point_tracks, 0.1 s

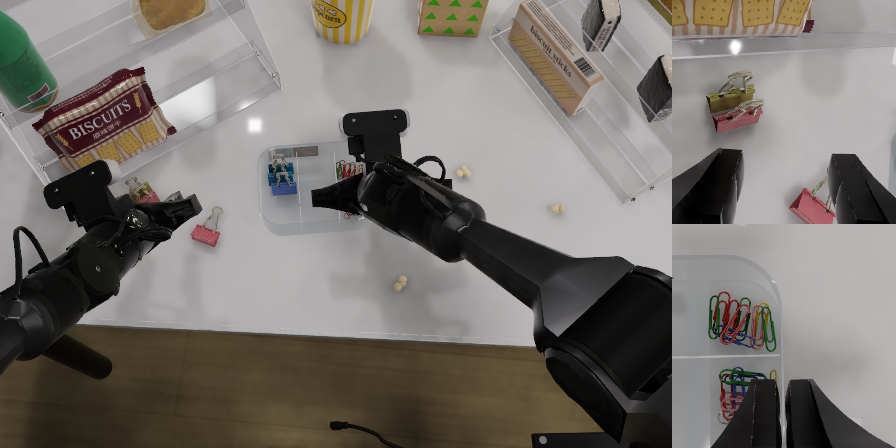R 49 -40 880, -3 -6 100, 100 -7 2, 2. L -218 -15 846, 10 -34 93, 91 -34 -23, 41. Camera 850, 0 -36 -93
0: (384.9, 194.6, 0.760)
1: (366.6, 193.0, 0.880)
2: (384.4, 191.7, 0.880)
10: (114.6, 249.3, 0.734)
11: (176.3, 202.6, 0.839)
12: (132.7, 220.4, 0.853)

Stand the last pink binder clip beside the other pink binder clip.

0: (385.2, 194.8, 0.760)
1: (367.6, 193.1, 0.880)
2: (383.7, 191.9, 0.880)
10: (117.8, 233.8, 0.728)
11: (193.2, 211.7, 0.835)
12: (147.6, 223.3, 0.851)
